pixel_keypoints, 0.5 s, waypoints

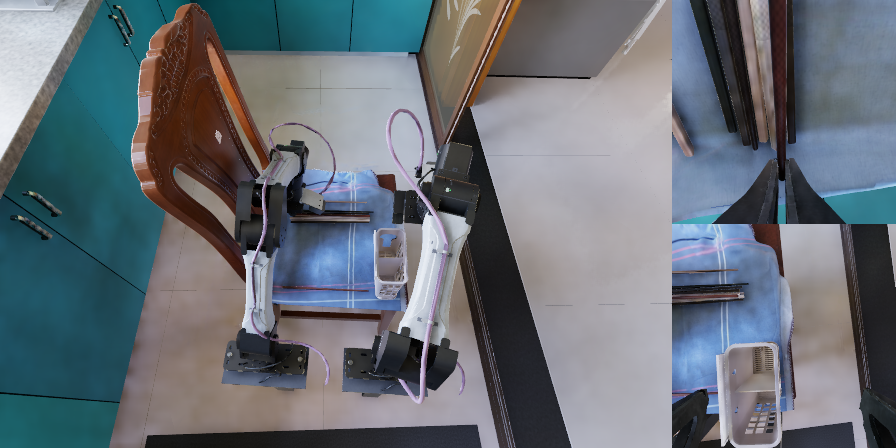R 190 -27 776, 4 4 100, 100 7 -4, 90. L -134 -37 1087, -10 54 83, -9 83 -55, 4. Camera 970, 0 -50 -87

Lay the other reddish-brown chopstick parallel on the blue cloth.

R599475500 L456473455455509465455503459
